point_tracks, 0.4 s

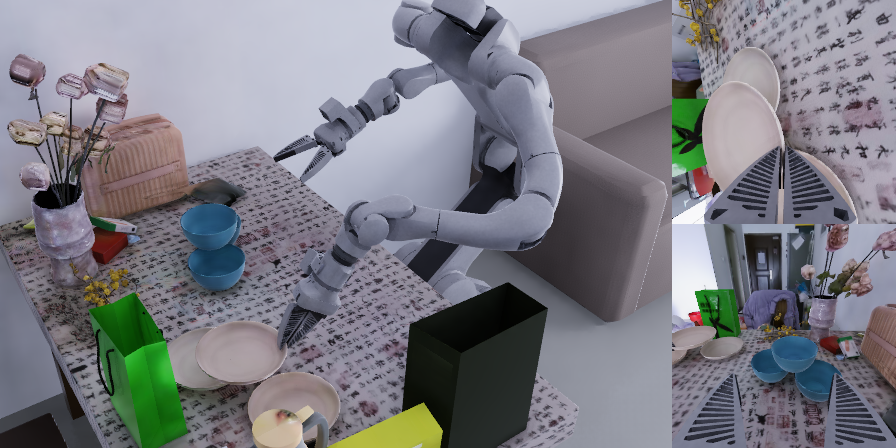R -121 -148 2082, -76 61 -23, -58 -46 68, 119. L -114 260 1723, -53 79 31, 78 30 56, 3. Camera 1288, 0 -83 -56
0: (324.9, 141.5, 2.110)
1: (304.6, 179.0, 2.035)
2: (276.4, 157.4, 2.129)
10: (312.2, 301.4, 1.686)
11: (288.0, 344.5, 1.730)
12: (279.4, 342.2, 1.717)

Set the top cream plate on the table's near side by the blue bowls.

0: (324.9, 141.5, 2.110)
1: (304.6, 179.0, 2.035)
2: (276.4, 157.5, 2.129)
10: (333.6, 280.5, 1.743)
11: (308.2, 316.2, 1.804)
12: (300.8, 312.3, 1.798)
